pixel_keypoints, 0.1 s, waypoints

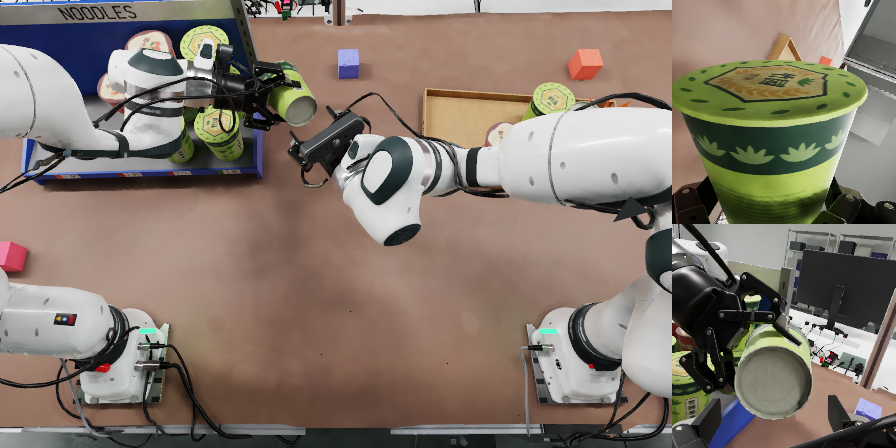R -57 -220 888, -48 -69 54, 83 -56 2, 90. L -89 -265 913, 92 5 38, 31 -70 -64, 81. Camera 1034, -1 -35 -94

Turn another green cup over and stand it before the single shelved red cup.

R532393491484359498529320492 L388304449449300464442336442
